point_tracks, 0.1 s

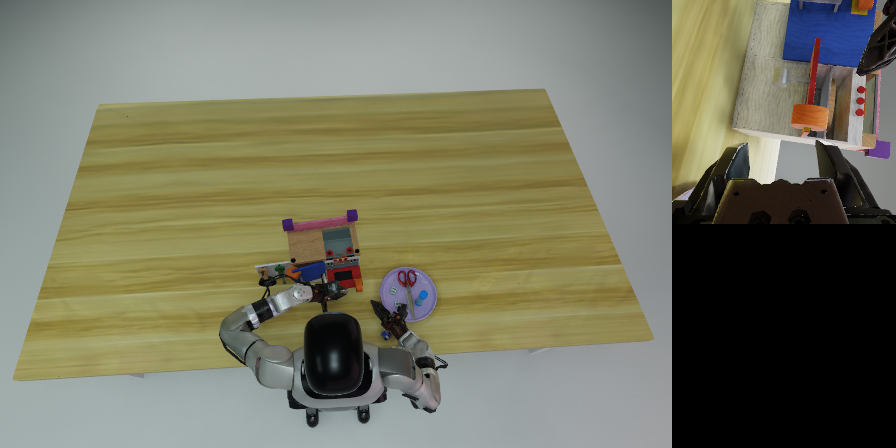R 124 262 1225, -63 -61 47, -16 -49 -86, 47. L 21 211 1177, 79 5 61, -21 -91 36, 10. Camera 1299, -1 -46 -89
0: (401.0, 333.0, 1.168)
1: (375.2, 308.2, 1.253)
2: (373.6, 302.0, 1.196)
10: (310.7, 294.3, 1.104)
11: (341.7, 287.4, 1.182)
12: (343.8, 296.7, 1.172)

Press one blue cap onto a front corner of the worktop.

0: (403.8, 333.4, 1.168)
1: (378.6, 309.0, 1.257)
2: (376.3, 302.4, 1.200)
10: (313.8, 296.8, 1.120)
11: (343.6, 298.6, 1.200)
12: (341.7, 311.8, 1.186)
